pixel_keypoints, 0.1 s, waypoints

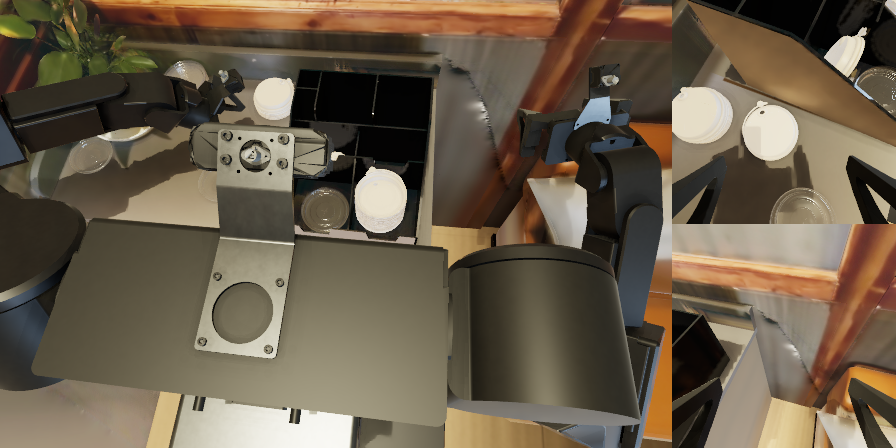R 334 -173 660, -10 -64 76, 99 -15 0, 99. L -169 -176 794, 64 9 76, 29 89 -34, 94. Base. Camera 773, -7 -40 -92

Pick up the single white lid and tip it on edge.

R760392501678340500755323500 L360337565425389557406327556 B500500500
